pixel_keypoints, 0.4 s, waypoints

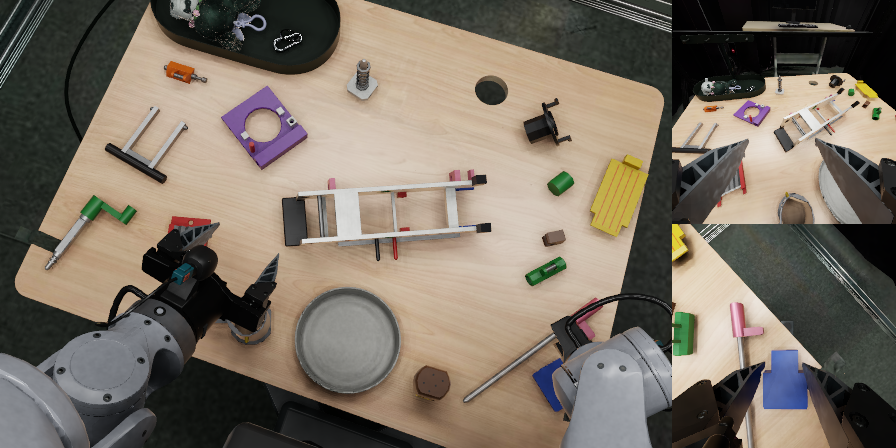R 317 189 891, 22 17 96, 46 85 -25, 44. L -107 28 799, 39 -51 77, 88 45 -15, 78. Camera 937, 0 -29 -96

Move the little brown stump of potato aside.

R760743443722677451759762455
